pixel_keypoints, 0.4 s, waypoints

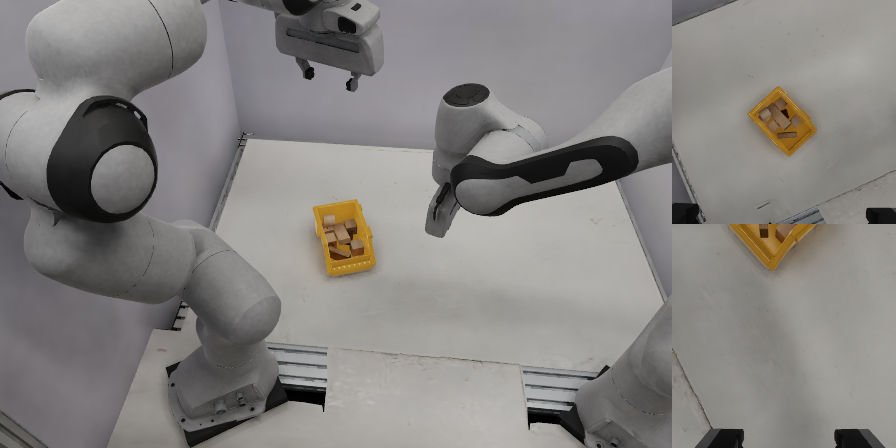R 229 -21 985, 10 64 76, 48 -70 52, 42. L -11 -265 900, 5 67 74, 86 34 -37, 78. Camera 993, 0 -67 -74

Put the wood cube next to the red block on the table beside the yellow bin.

R579421556576499549582464554 L466145502495250508446235495
